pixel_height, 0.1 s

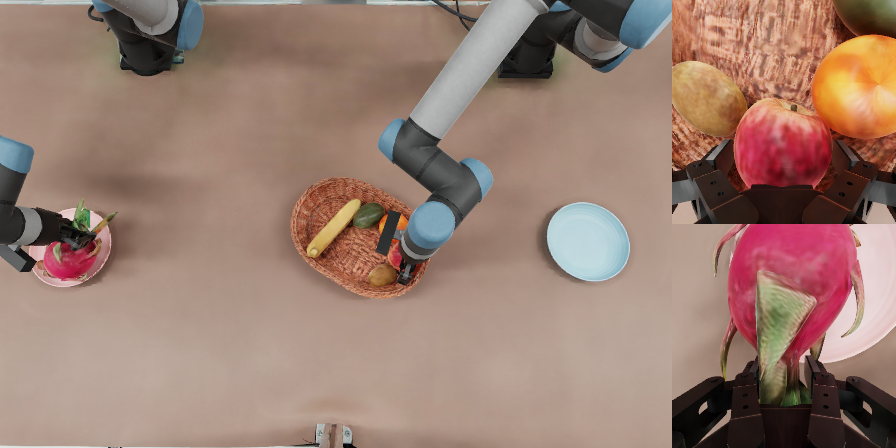R -594 983 278, 15 97 21, -81 0 58, 35. L 162 1030 224, 0 100 1, 34 -1 94, 85. Camera 1084, -1 96 29, 100 1 0

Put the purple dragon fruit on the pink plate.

R082231100500500500535 L408257054500500500460
